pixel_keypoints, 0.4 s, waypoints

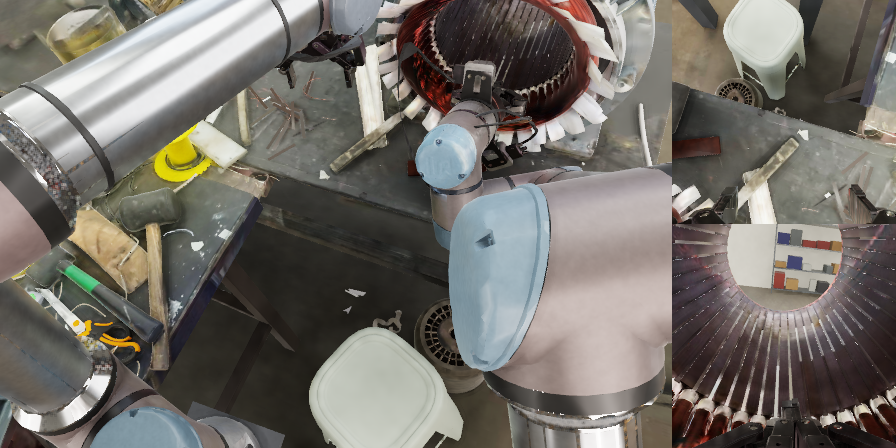R 291 -242 851, 48 -51 72, 88 24 -42, 0. L -23 -225 759, 16 49 86, -98 -5 21, 88. Camera 758, -16 -49 -86

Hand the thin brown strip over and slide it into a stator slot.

R638348479652312480660313483 L470196500454292500518291500
